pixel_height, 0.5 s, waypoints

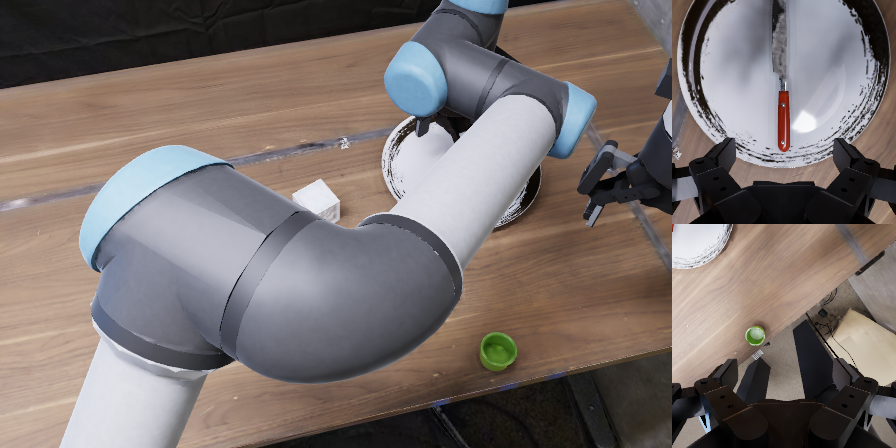R 311 586 374, -3 100 -4, 90 0 -44, 85. L 162 787 653, -1 100 -1, 63 0 -78, 85. Camera 890, 0 84 55, 100 0 0

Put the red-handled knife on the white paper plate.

L447134136501500499501
